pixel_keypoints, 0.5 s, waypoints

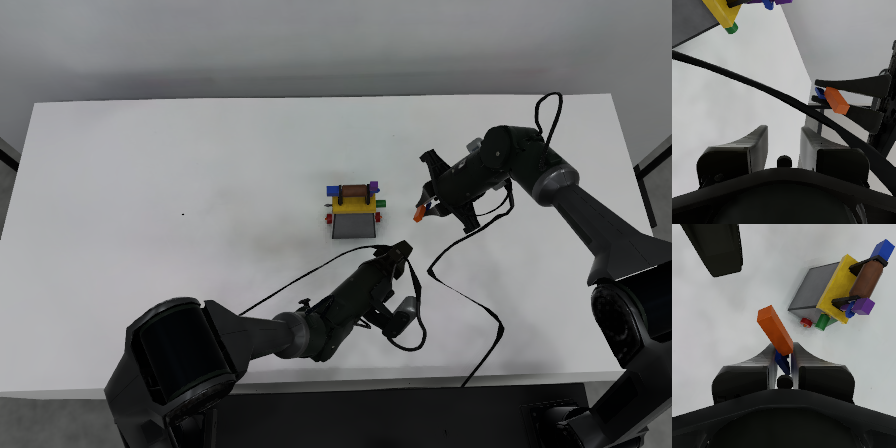R 157 -30 830, -36 32 88, -49 -86 11, 10. L 108 51 812, 62 -48 62, 34 -54 -77, 27. Camera 954, -2 -38 -93

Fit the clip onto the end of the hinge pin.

R618460530592506532585492531 L520603502569531502556552502
